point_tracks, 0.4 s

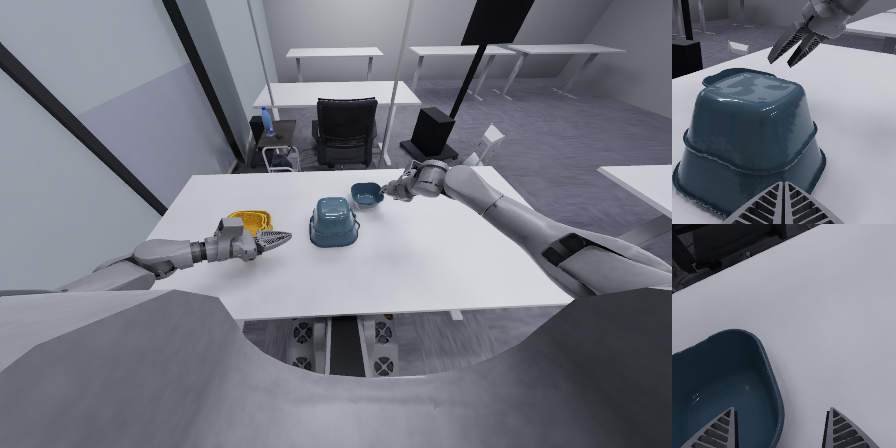R 233 -131 836, -6 -3 100, 93 36 7, 58. L -167 43 654, 80 -12 59, 52 63 -58, 0. Base. Head 0 51. Camera 672, -1 -63 -77
0: (399.1, 190.4, 0.716)
1: (380.3, 191.2, 0.833)
2: (396.4, 197.8, 0.838)
10: (251.4, 242.6, 0.582)
11: (289.2, 238.3, 0.648)
12: (287.0, 234.5, 0.659)
base: (0.000, 0.000, 0.000)
head: (0.000, 0.884)

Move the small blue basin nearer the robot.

0: (397.9, 190.8, 0.723)
1: (379.2, 191.4, 0.839)
2: (395.5, 198.1, 0.845)
10: (244.8, 259.2, 0.554)
11: (284.8, 253.1, 0.621)
12: (283.3, 247.3, 0.625)
